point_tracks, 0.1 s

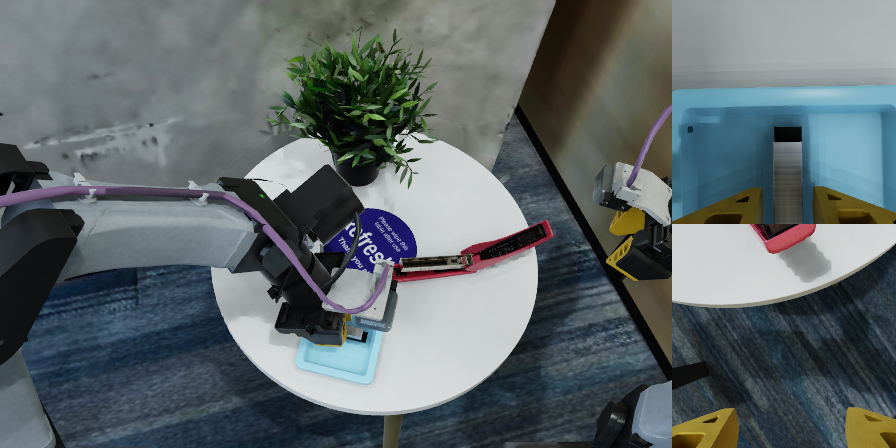R 348 25 737, -45 35 82, 32 -79 51, 42. L 7 125 742, 42 58 70, -25 81 -53, 17. Camera 718, 1 -54 -84
0: (712.3, 208.4, 0.638)
1: (616.0, 265.3, 0.721)
2: (620.0, 224.3, 0.753)
10: (296.5, 273.8, 0.659)
11: (337.8, 338.3, 0.732)
12: (345.1, 311.3, 0.752)

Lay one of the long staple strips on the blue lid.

0: (712.3, 208.2, 0.638)
1: (616.0, 265.1, 0.721)
2: (620.0, 224.1, 0.753)
10: (296.7, 274.6, 0.662)
11: (336.9, 339.3, 0.735)
12: (344.3, 312.2, 0.755)
